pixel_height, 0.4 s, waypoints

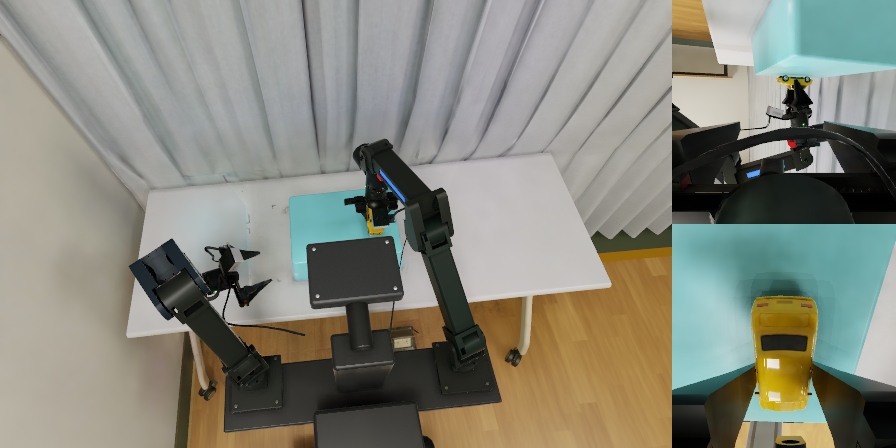R 86 1005 596, 0 98 -20, 99 2 10, 43. L -215 950 420, 88 24 42, -43 2 90, 83. Camera 1135, -2 87 50, 100 2 0

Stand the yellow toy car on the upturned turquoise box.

R376220119498499498457 L262267185500500500501
